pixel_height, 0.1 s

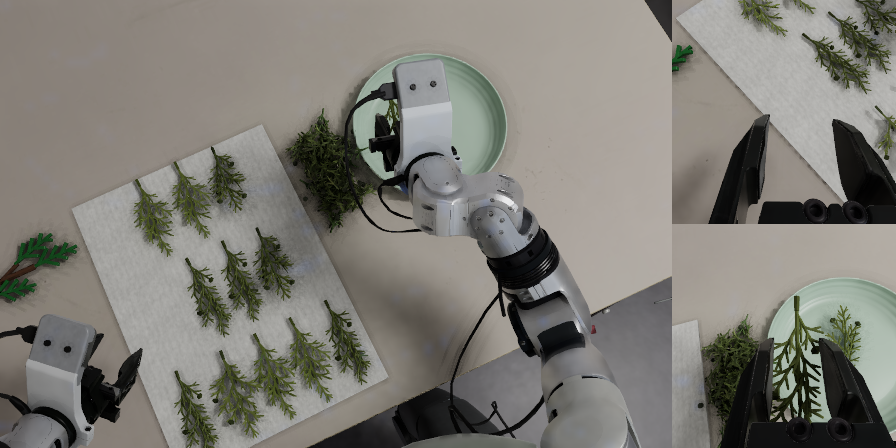R 66 800 370, -21 59 78, 98 7 21, 29. L -236 838 117, 26 67 69, 94 -1 -34, 42. Camera 926, 0 96 29, 100 0 0

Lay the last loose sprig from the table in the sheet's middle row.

R364138124499491498471 L117348088500500500501
